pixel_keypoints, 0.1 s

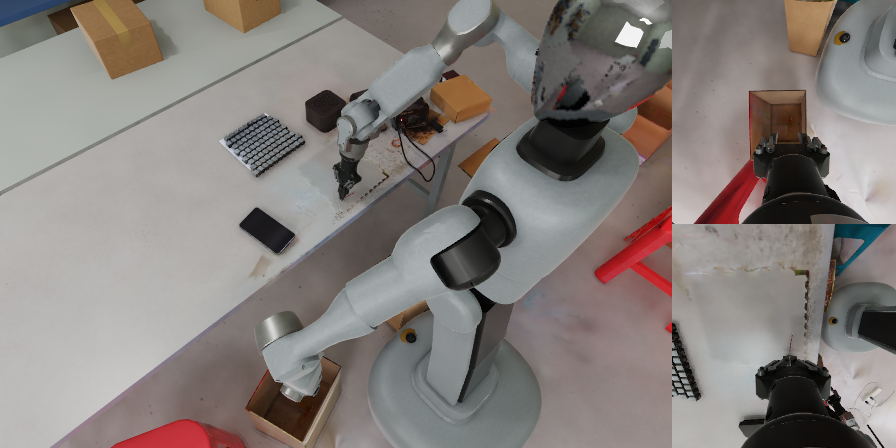R 19 -81 1395, -13 66 74, 69 60 -41, 3. L -98 501 1406, -3 40 92, 87 46 -17, 49. Camera 1105, 0 -57 -82

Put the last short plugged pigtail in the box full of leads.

R513418498506459496509463499 L467736500479749499458730501
